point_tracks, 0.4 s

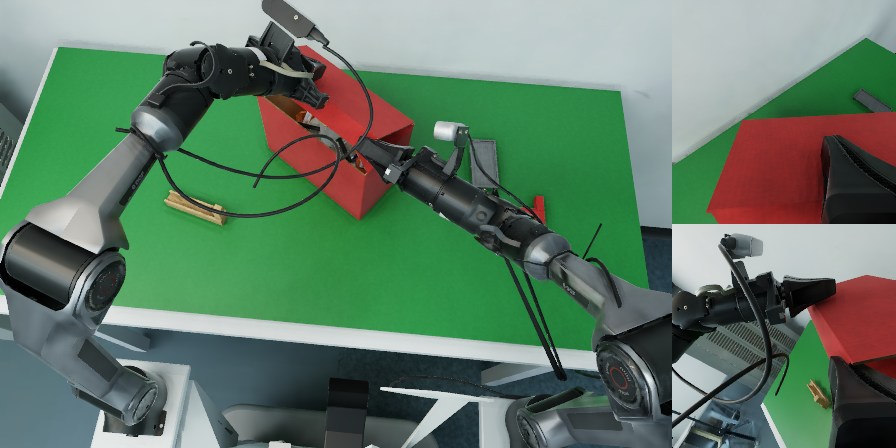R 46 -110 714, -81 -53 27, 42 -18 89, 2. L -28 -229 744, 56 -27 78, 70 67 -26, 0. Camera 861, 0 -38 -93
0: (440.8, 189.5, 0.681)
1: (365.1, 146.9, 0.704)
2: (370.8, 146.1, 0.724)
10: (262.6, 72.7, 0.650)
11: (321.7, 73.7, 0.741)
12: (312.4, 65.8, 0.747)

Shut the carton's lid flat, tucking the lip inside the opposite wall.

0: (438.2, 194.2, 0.689)
1: (364.6, 152.3, 0.718)
2: (371.9, 147.8, 0.732)
10: (258.9, 77.1, 0.650)
11: (318.9, 76.8, 0.740)
12: (309.7, 68.9, 0.746)
